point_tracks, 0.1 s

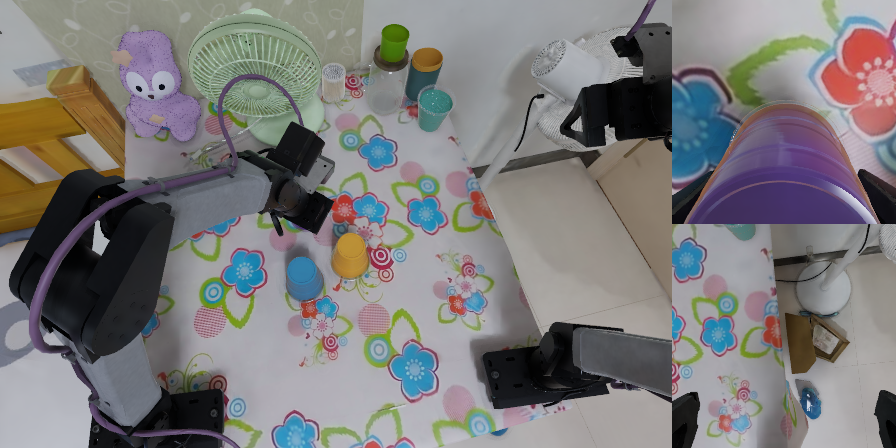R 347 -129 501, -9 -2 100, 99 -11 9, 89. L -60 -30 755, 17 13 98, 87 45 -21, 67. Camera 715, 0 -42 -91
0: (697.6, 96.1, 0.381)
1: (563.4, 128.0, 0.496)
2: (641.7, 121.0, 0.505)
10: (287.6, 197.0, 0.638)
11: (324.5, 218.9, 0.746)
12: (286.5, 199.2, 0.764)

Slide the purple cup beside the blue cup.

0: (697.5, 96.1, 0.381)
1: (563.4, 128.0, 0.496)
2: (641.5, 121.0, 0.505)
10: (270.0, 206.7, 0.632)
11: (308.2, 226.7, 0.742)
12: (270.5, 208.6, 0.758)
